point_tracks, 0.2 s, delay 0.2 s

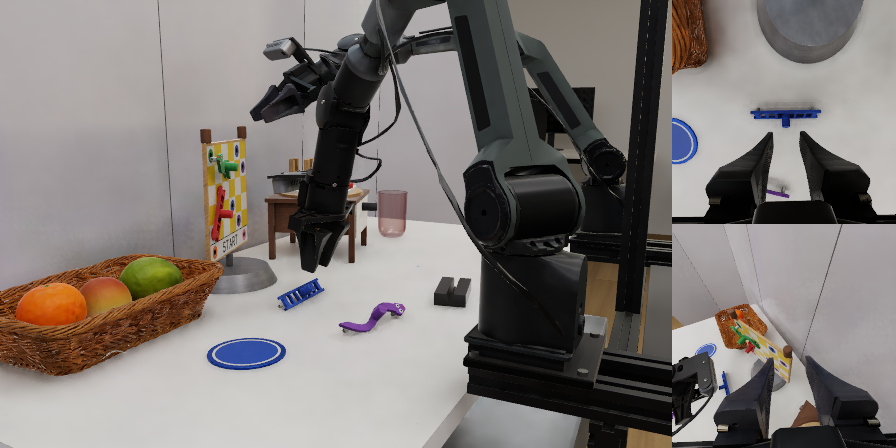R -130 -196 1096, -75 56 -34, -51 -17 84, 40. L -31 53 914, -17 95 27, 46 -17 87, 33. Camera 282, 0 -98 -18
0: (314.4, 80.8, 1.137)
1: (269.7, 113.9, 1.071)
2: (255.9, 113.2, 1.121)
10: (329.2, 181.7, 0.882)
11: (323.9, 256.3, 0.938)
12: (306.3, 264.0, 0.891)

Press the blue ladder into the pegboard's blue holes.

0: (300.5, 91.0, 1.127)
1: (254.5, 124.5, 1.059)
2: (241.1, 123.6, 1.110)
10: (326.0, 204.0, 0.891)
11: (318.7, 276.0, 0.948)
12: (301.4, 284.4, 0.902)
